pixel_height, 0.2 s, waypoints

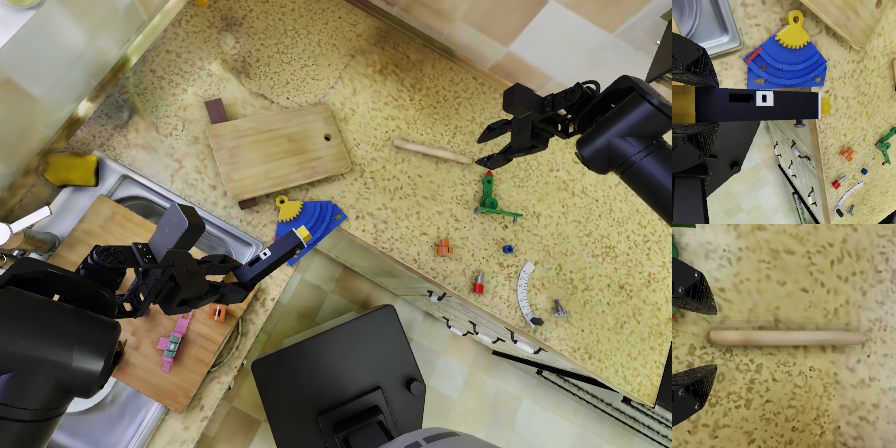R 463 733 338, -25 97 6, 18 -1 98, 50. L -72 648 26, 63 77 8, 55 -38 -74, 32. Camera 799, 14 97 19, 99 -14 0

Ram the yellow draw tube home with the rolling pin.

R476153055501501499493 L247277152500500500468
